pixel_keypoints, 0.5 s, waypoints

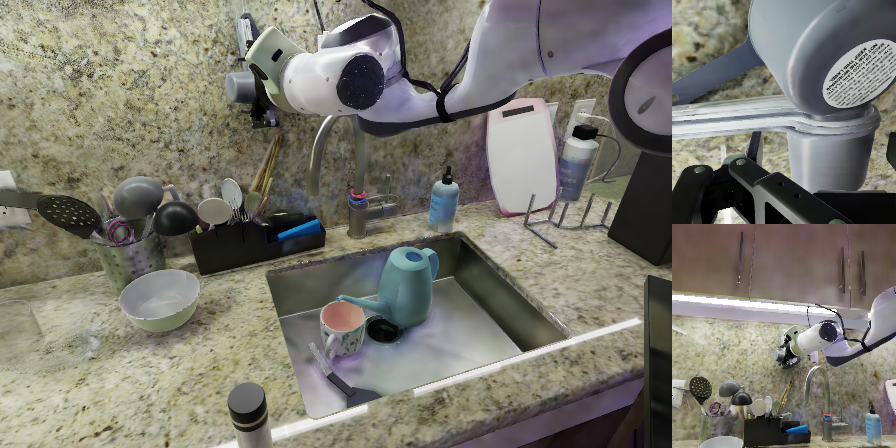R -176 -264 798, -62 -23 75, 0 95 30, 87. Camera 592, 0 -85 -53

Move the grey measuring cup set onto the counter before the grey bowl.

R442295500408269508411322492
